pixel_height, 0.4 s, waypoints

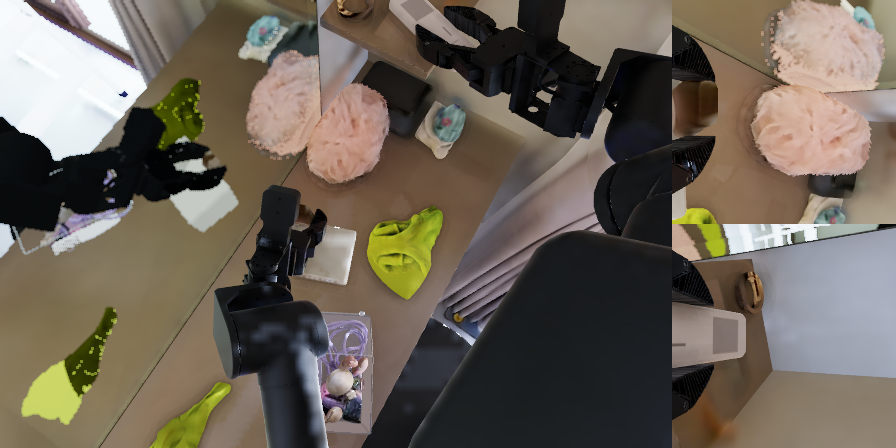R 152 572 526, -58 30 76, 80 0 60, 51. L -62 801 302, 18 67 72, 97 -1 -23, 46. Camera 909, 0 94 33, 100 0 0

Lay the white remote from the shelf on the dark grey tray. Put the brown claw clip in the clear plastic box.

R402064358517465518474 L303220154500500500469
